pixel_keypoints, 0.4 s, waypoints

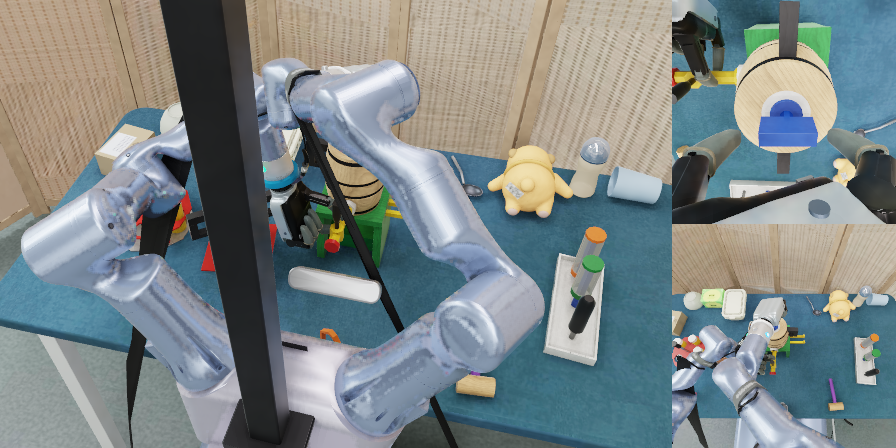R 30 -183 1173, 12 69 71, 25 -72 65, 65, tips 4 59 133, 5 142 141, -7 87 84, -25 86 81, -44 91 80. L 10 -3 1223, 96 25 13, -26 64 72, 17, tips 0 73 134, 1 115 142, 11 83 87, 29 84 82, 48 90 80. Camera 1050, 0 -69 -72

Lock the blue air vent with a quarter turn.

R512270509513381507525332510t500500500i500500500 L443473500504504497507491504t500500500i500500500
